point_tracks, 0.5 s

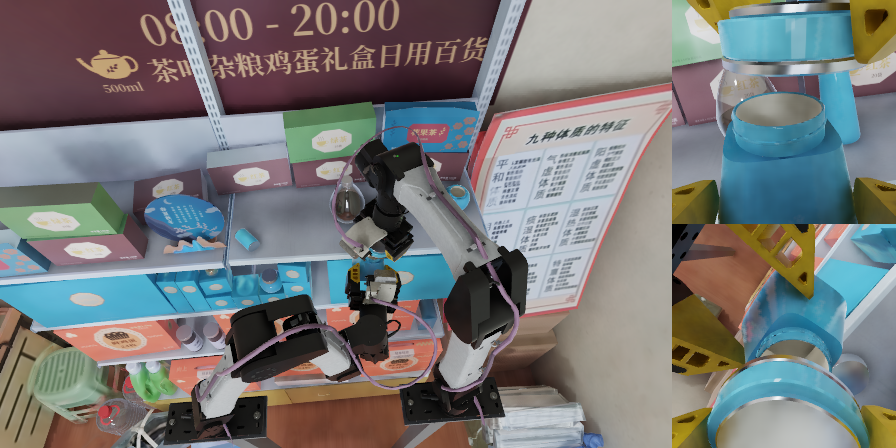R 91 40 831, -7 57 82, -68 -63 38, 60. L 80 100 868, 3 -85 53, 99 7 7, 58. Camera 867, -3 -57 -82
0: (389.7, 208.6, 0.733)
1: (393.1, 255.5, 0.816)
2: (365.9, 230.9, 0.847)
10: (373.4, 322.7, 0.805)
11: (389.4, 270.7, 0.871)
12: (354.5, 268.3, 0.866)

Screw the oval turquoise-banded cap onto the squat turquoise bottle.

0: (383.4, 217.9, 0.744)
1: (385.5, 262.4, 0.829)
2: (360.8, 237.4, 0.858)
10: (373.1, 322.5, 0.803)
11: (380.0, 269.7, 0.868)
12: (363.4, 268.6, 0.866)
